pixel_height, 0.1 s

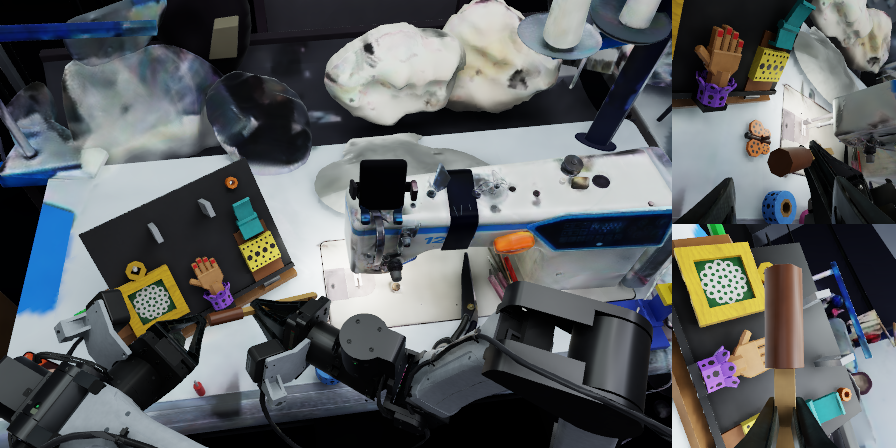R -104 678 339, -84 7 53, 16 -92 37, 9. L -187 629 283, 33 47 82, 66 -73 15, 47. Camera 820, 0 81 58, 100 0 0

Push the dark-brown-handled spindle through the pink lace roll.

R260310142500500500491 L191341187496485475501
